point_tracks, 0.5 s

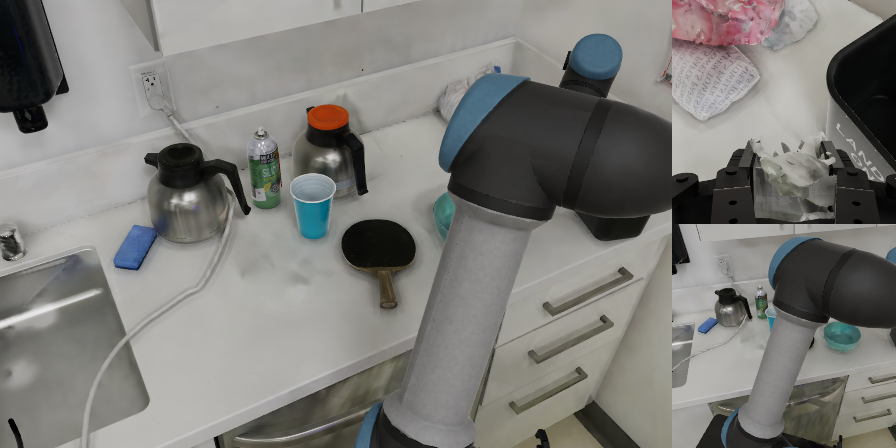R 457 -184 1274, 18 27 95, 91 31 -26, 31. Camera 922, 0 -75 -66
0: (577.7, 104.0, 1.161)
1: (553.9, 127.6, 1.281)
2: (579.8, 134.7, 1.268)

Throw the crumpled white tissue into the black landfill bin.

0: (646.9, 95.2, 1.130)
1: (631.1, 117.8, 1.246)
2: (642.0, 120.2, 1.239)
